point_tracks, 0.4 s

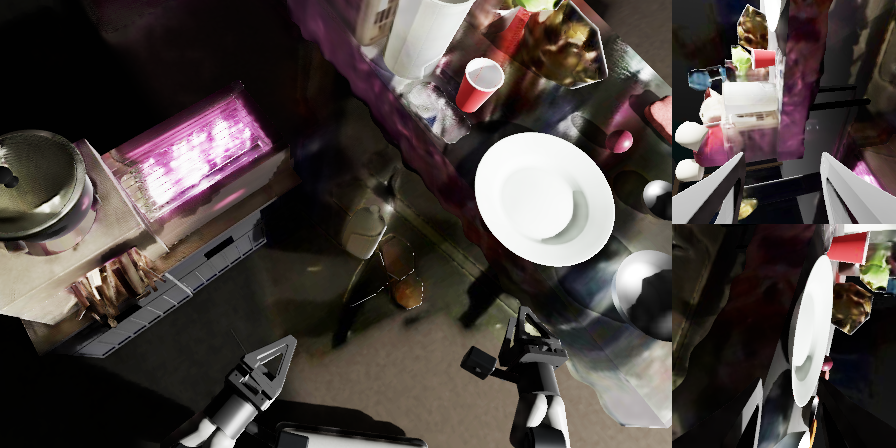R 312 160 731, 7 -74 67, 12 -66 -74, 35. L -73 181 629, 60 -61 52, -24 48 84, 47. Base. Camera 1212, 9 -32 -94
0: (537.6, 389.0, 0.650)
1: (513.2, 326.5, 0.751)
2: (527.5, 310.1, 0.711)
10: (225.7, 417.5, 0.567)
11: (282.6, 353.2, 0.658)
12: (289.1, 342.2, 0.601)
base: (0.000, 0.000, 0.000)

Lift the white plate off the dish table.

0: (537.4, 388.9, 0.651)
1: (513.1, 326.4, 0.752)
2: (527.3, 310.2, 0.711)
10: (225.7, 417.5, 0.567)
11: (282.6, 353.2, 0.658)
12: (289.1, 342.1, 0.601)
base: (0.017, 0.009, -0.023)
